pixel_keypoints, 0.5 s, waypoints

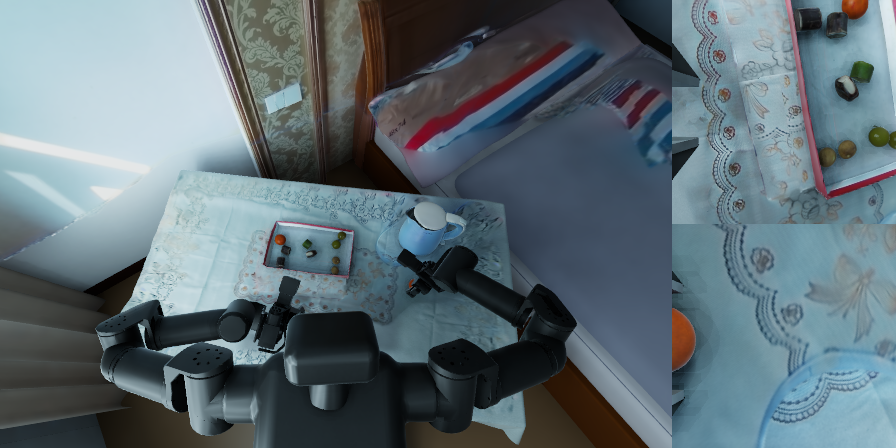R 289 221 1221, -13 32 94, 61 -72 33, 66. L -135 269 1068, 15 2 99, 94 30 -15, 37. Camera 1221, -1 -42 -91

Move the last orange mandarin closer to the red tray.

R591582502575598507582583497 L446640500467631499449620501
